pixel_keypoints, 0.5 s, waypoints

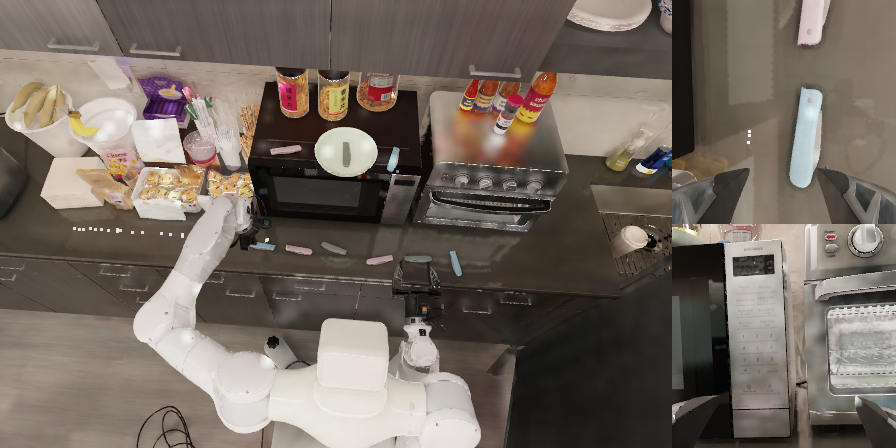R 242 122 1198, 2 -95 32, 100 5 8, 76. L -255 33 1270, 9 26 96, -6 97 -25, 38. Camera 1216, 2 -50 -87

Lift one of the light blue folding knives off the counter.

L422491520420526506424507513
